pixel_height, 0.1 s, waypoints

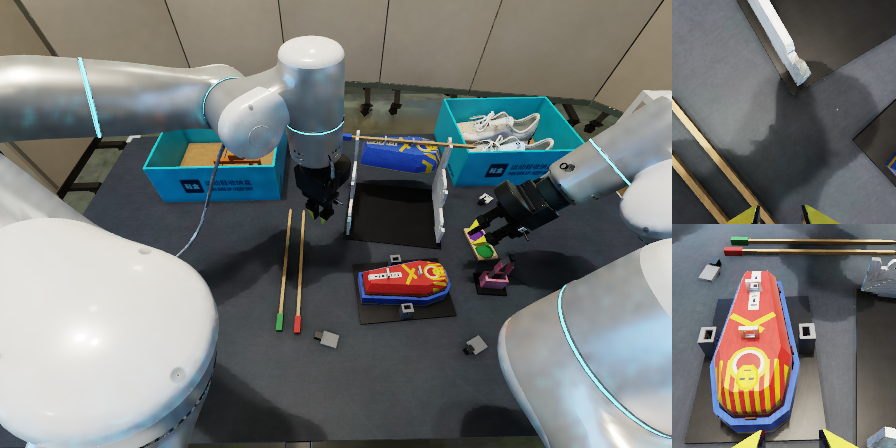R 321 581 412, -62 78 -5, -8 1 100, 29. L -41 577 464, 1 100 2, 79 0 -62, 23. Camera 736, 0 79 61, 100 0 0

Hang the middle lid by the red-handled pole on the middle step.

R474256138499500511501 L299306072498432500499
